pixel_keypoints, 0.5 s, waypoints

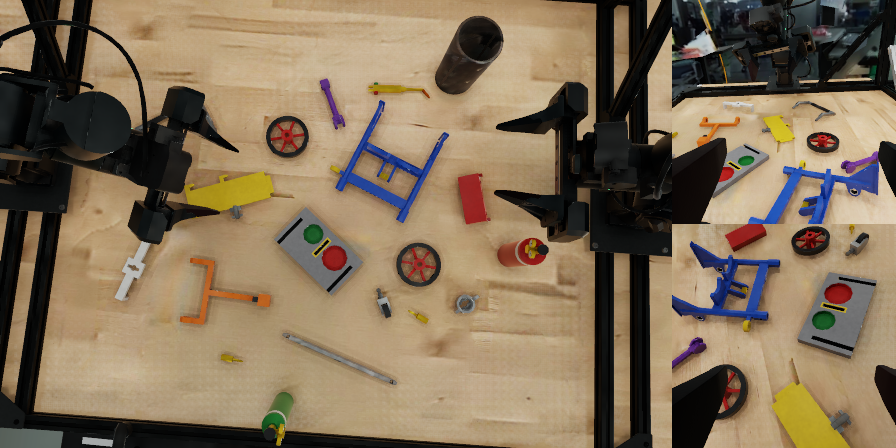R -151 -58 622, 75 20 63, -31 95 8, 80. L 207 -78 585, -99 -7 7, 9 -98 18, 80. Camera 756, 0 -12 -99

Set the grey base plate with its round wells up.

R407472516468458576427545566
